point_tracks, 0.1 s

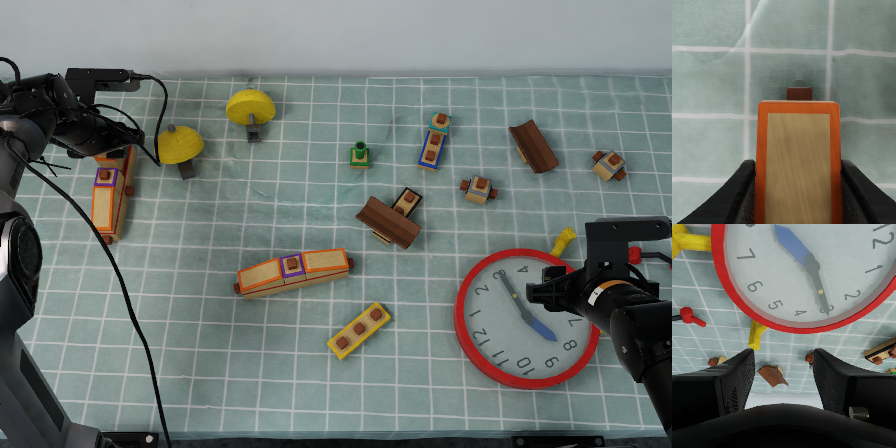R 297 67 749, 3 -14 99, -100 3 3, 47. L -350 -117 916, 1 13 99, 100 3 -1, 31. Camera 852, 0 -40 -92
0: (610.3, 301.6, 0.630)
1: (596.0, 275.8, 0.748)
2: (542.8, 277.2, 0.750)
10: (77.1, 126.0, 0.797)
11: (127.5, 149.3, 0.915)
12: (94.8, 148.5, 0.916)

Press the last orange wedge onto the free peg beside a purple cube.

0: (614.1, 300.1, 0.625)
1: (600.0, 271.9, 0.742)
2: (545.7, 273.2, 0.744)
10: (77.2, 125.8, 0.797)
11: (117.6, 149.1, 0.916)
12: (104.8, 148.8, 0.916)
